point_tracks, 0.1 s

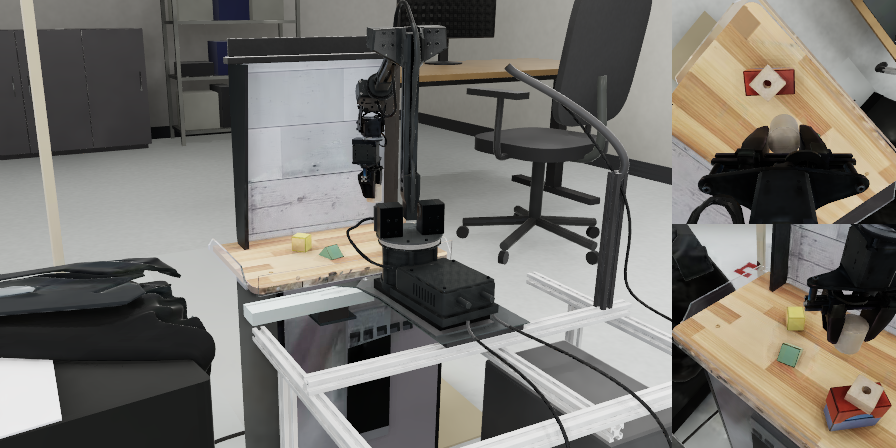R 68 -64 1288, 2 96 27, -33 26 -91, 27. Camera 436, -1 -96 -29
0: (372.2, 125.6, 1.255)
1: (375.9, 187.1, 1.309)
2: (368.7, 192.6, 1.266)

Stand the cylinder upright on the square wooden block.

0: (382.5, 128.0, 1.258)
1: (384.5, 189.7, 1.308)
2: (379.2, 194.1, 1.276)
